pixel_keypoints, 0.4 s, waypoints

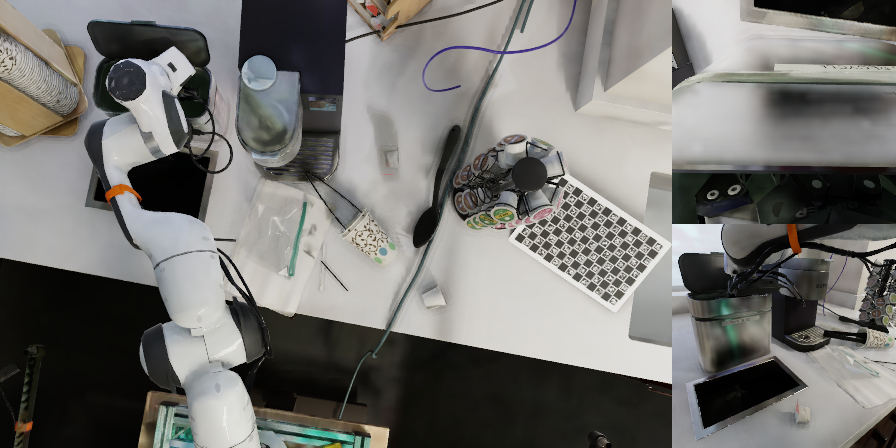R -355 -288 1441, 1 -14 99, -100 -9 -1, 63. Camera 1526, 1 -9 -100

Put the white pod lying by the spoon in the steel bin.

R305303389347302397301297397
